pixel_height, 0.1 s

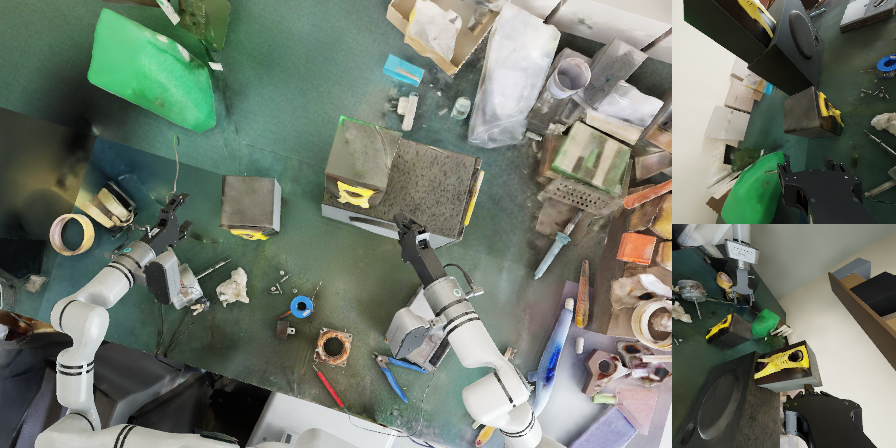R 108 1160 81, -40 42 81, 13 -85 51, 0. L -301 1393 110, 40 69 60, -4 67 -74, 64. Camera 1592, 0 100 6, 100 0 0

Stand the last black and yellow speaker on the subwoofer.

R401223427500501499500 L188212186501500500500
